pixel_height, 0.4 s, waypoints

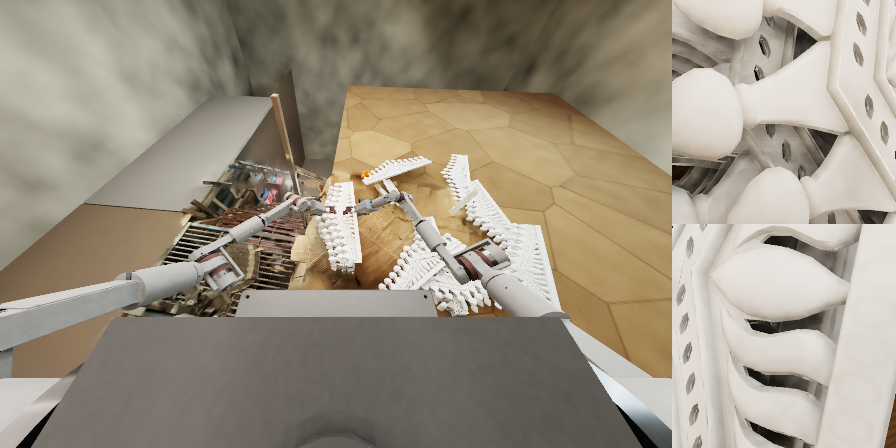R 74 794 637, -49 80 35, 87 44 24, 78. L -40 799 645, 47 79 39, 88 -43 -18, 78. Base. Camera 948, 0 81 59, 100 0 0

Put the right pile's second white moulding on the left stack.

R350216141500499501500 L329215136500500499500
